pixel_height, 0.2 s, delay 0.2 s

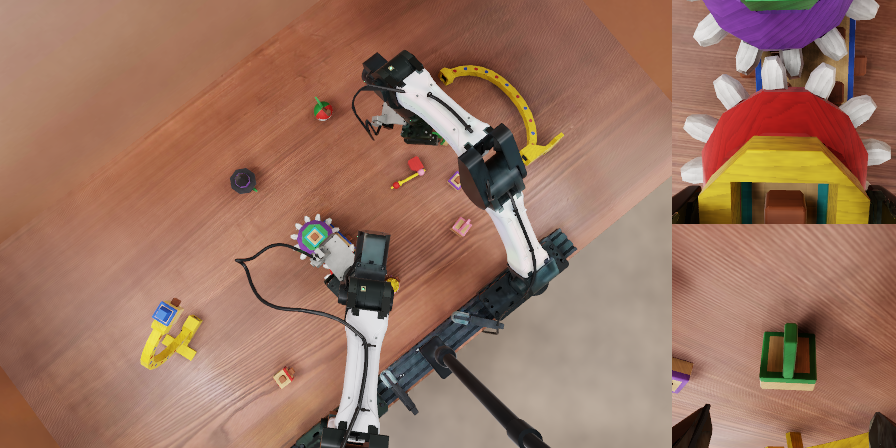R 211 1202 321, 49 87 -9, 18 0 98, 65. L 25 1151 13, -16 97 20, 72 -2 69, 56. Camera 1273, 0 100 9, 100 0 0

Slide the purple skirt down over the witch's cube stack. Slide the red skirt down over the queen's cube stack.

R434127071500500500499 L349264127501497502459
